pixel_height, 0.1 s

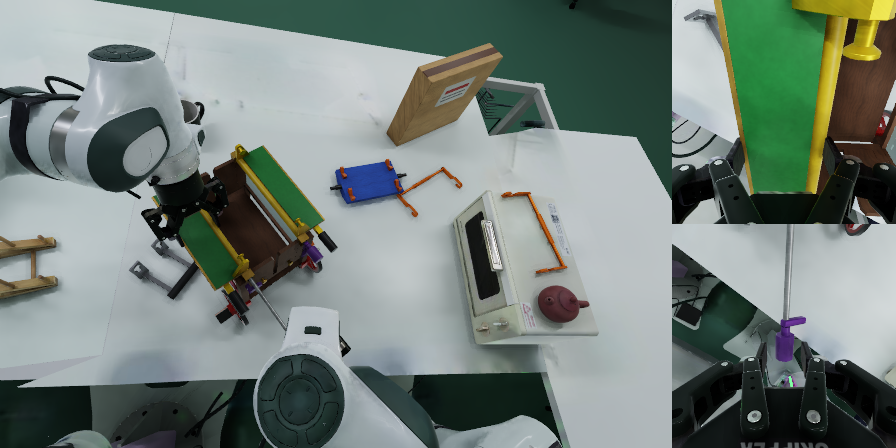R 81 634 27, 15 98 11, 74 -19 65, 39. L -148 643 271, 14 96 -24, 77 5 63, 72. Camera 868, 17 89 43, 98 -19 0

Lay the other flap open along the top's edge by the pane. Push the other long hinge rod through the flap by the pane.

R316368222505503499501 L199233224500500500460
